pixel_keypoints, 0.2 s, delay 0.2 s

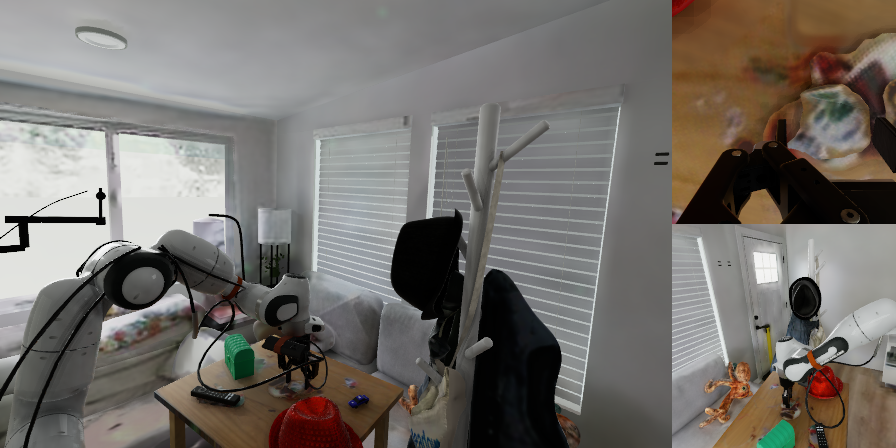R -121 503 1035, -3 99 11, -90 -8 44, 66. Camera 647, 3 -99 -12

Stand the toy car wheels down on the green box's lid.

R462682499475743497449731501
